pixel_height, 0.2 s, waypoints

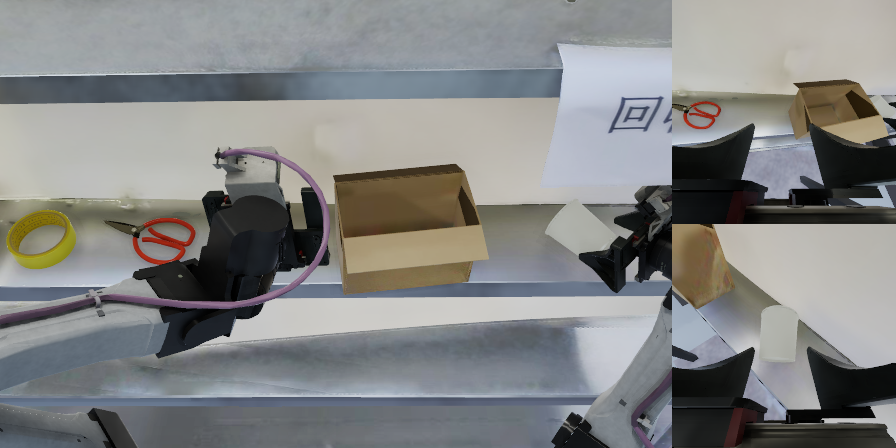R 386 800 619, -62 25 74, 73 -14 66, 85. L -79 670 550, 16 27 95, 98 -16 -12, 87. Camera 850, -2 77 63, 100 2 0

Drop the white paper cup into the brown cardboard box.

R590241034495502502502 L285222180500500500500
